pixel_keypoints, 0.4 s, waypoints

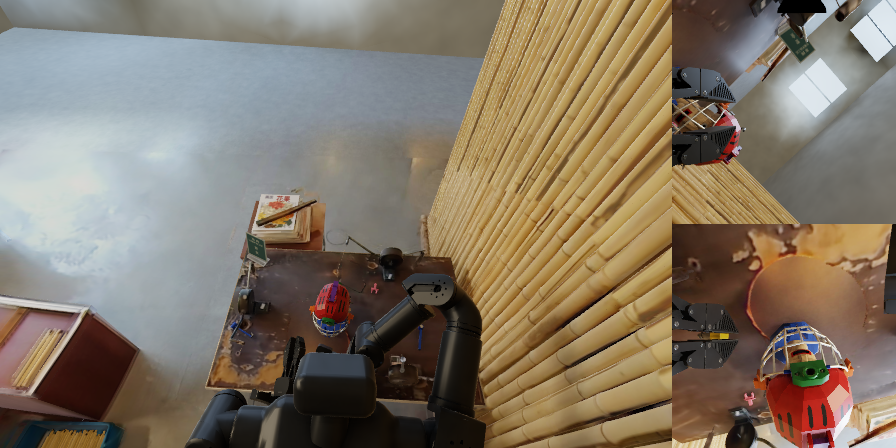R 62 428 1138, 2 10 99, 33 -94 9, 8. L -136 401 1103, 11 -82 56, 67 -35 -65, 31. Camera 1261, 2 -66 -75

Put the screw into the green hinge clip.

R512703487505684489506677487 L454731500464673503457675497
